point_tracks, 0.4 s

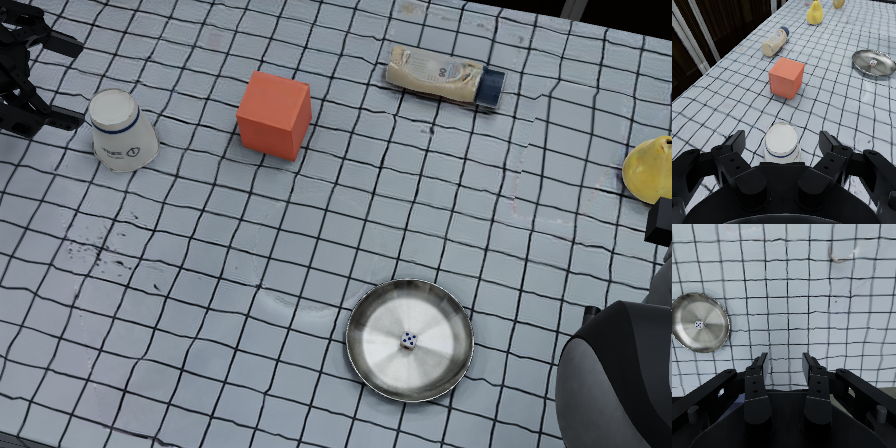R 253 125 683, 0 42 91, 96 26 -12, 40. L -276 -148 856, 73 18 66, 15 90 -42, 85. Camera 844, 0 -42 -91
0: (692.5, 328.8, 0.574)
1: (600.7, 362.4, 0.687)
2: (671.8, 382.6, 0.679)
10: (-42.7, 47.0, 0.777)
11: (76.0, 126.1, 0.834)
12: (74.5, 44.5, 0.878)

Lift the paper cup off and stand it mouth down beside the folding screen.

done
